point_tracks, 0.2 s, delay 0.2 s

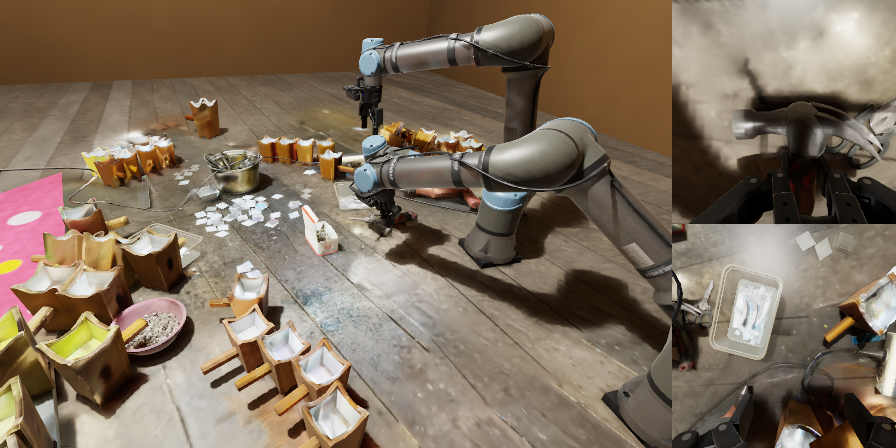R 131 -360 1390, -1 85 53, -39 -49 78, 87. L 188 -12 1265, 22 74 63, -55 -44 71, 28. Camera 681, 0 -85 -53
0: (371.3, 100.1, 1.326)
1: (376.1, 135.9, 1.349)
2: (363.2, 127.9, 1.432)
10: (384.3, 193.7, 1.189)
11: (384.4, 217.6, 1.282)
12: (393.3, 223.6, 1.248)

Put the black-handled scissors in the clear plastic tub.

0: (371.3, 100.1, 1.326)
1: (376.1, 136.0, 1.349)
2: (363.2, 127.9, 1.432)
10: (383.5, 191.0, 1.175)
11: (386.3, 217.1, 1.259)
12: (390.0, 219.5, 1.244)
